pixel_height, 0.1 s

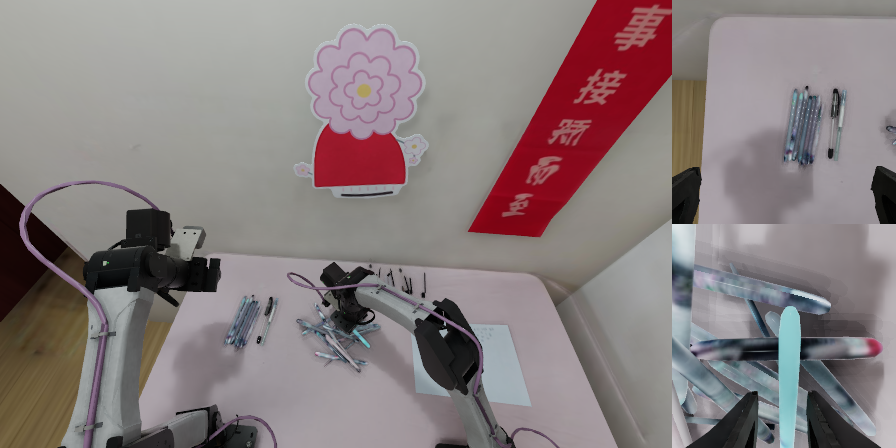R 63 864 346, 0 100 0, 70 0 71, 25. L -295 585 343, 1 88 48, 100 1 -4, 90. Camera 896, 2 76 65, 100 -3 0

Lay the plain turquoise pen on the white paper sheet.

R350326023498501499499
